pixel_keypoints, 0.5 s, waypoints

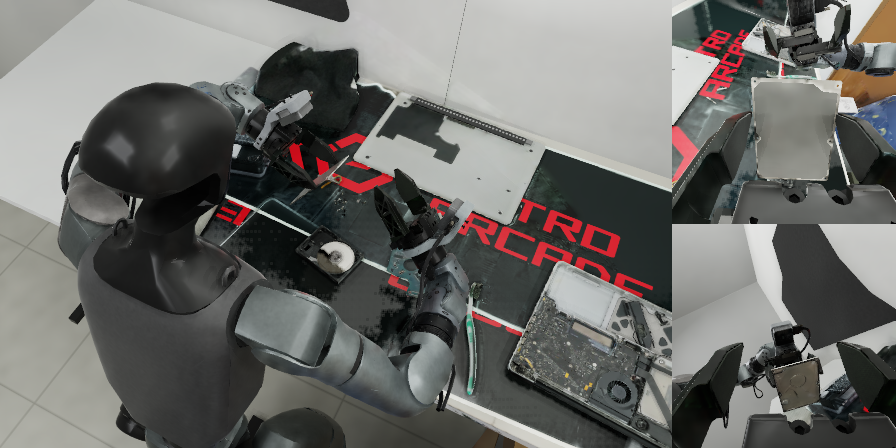R 76 -57 841, -50 -86 -11, 39 -34 86, 81. L -22 -80 898, 79 61 -3, -44 54 -72, 71. Camera 864, 0 -57 -82

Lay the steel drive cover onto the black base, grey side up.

R592547500541457497563426502 L435372500459486572487442545
